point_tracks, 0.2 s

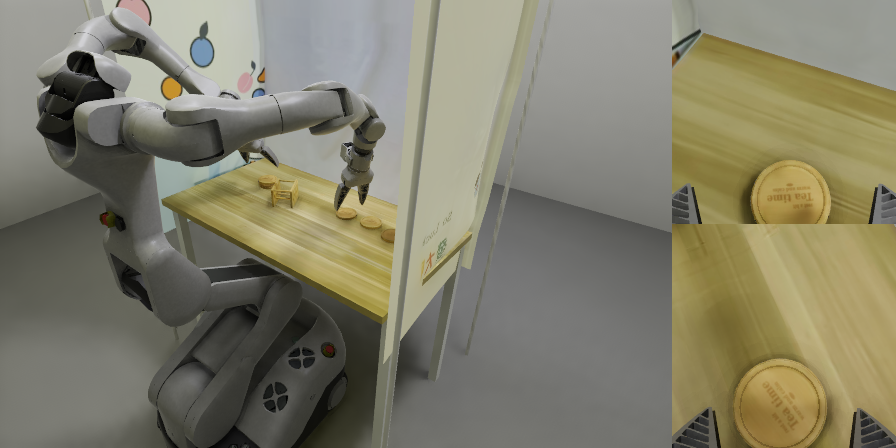R 46 -70 1475, -14 66 74, 89 -24 39, 88. L -283 -238 1632, 17 40 90, 96 16 -25, 114. Camera 766, 1 -85 -53
0: (355.4, 178.2, 1.386)
1: (335.4, 207.3, 1.454)
2: (362.8, 200.5, 1.495)
10: (251.2, 144.2, 1.524)
11: (278.3, 164.1, 1.615)
12: (246.3, 159.9, 1.649)

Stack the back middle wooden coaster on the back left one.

0: (353.5, 180.6, 1.398)
1: (333.4, 209.4, 1.464)
2: (360.9, 202.6, 1.507)
10: (251.2, 144.2, 1.524)
11: (278.5, 164.1, 1.615)
12: (246.1, 159.9, 1.649)
